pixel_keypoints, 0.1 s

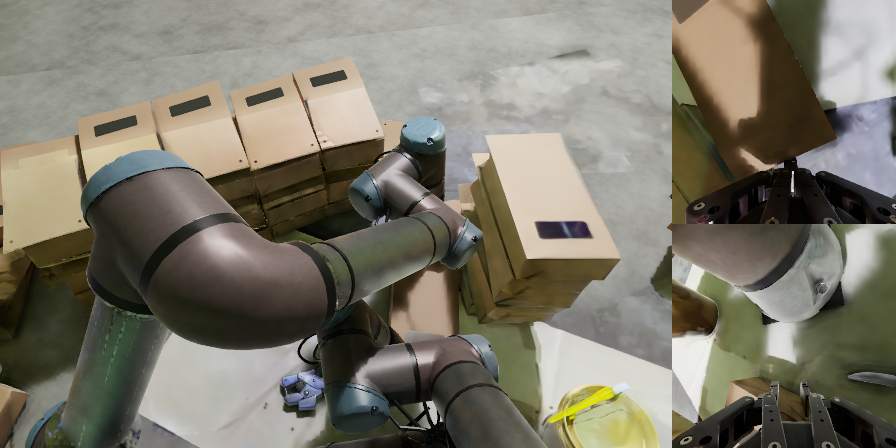R 139 278 816, 50 55 67, -87 34 36, 30. L 199 40 977, 18 61 77, -80 -37 48, 1. Camera 871, 0 -58 -81

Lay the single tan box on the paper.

R547687479589716480561726483 L587469483585520483591524486
